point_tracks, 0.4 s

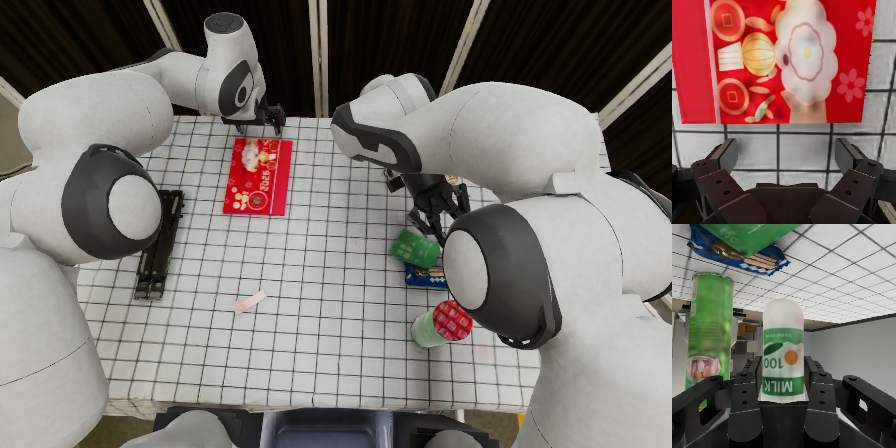R 232 23 740, 47 88 2, 86 -47 19, 36. L -198 -243 983, 1 37 93, -100 -4 2, 85. Camera 838, 0 -37 -93
0: (425.6, 181.7, 0.737)
1: (442.7, 242.6, 0.734)
2: (465.5, 229.2, 0.745)
10: (249.7, 99.9, 0.872)
11: (239.8, 130.1, 0.985)
12: (279.9, 131.6, 0.982)

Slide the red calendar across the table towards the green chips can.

0: (425.6, 181.7, 0.737)
1: (450.1, 238.3, 0.738)
2: (458.3, 233.5, 0.742)
10: (248.3, 106.1, 0.866)
11: (238.4, 136.3, 0.979)
12: (278.8, 137.0, 0.977)
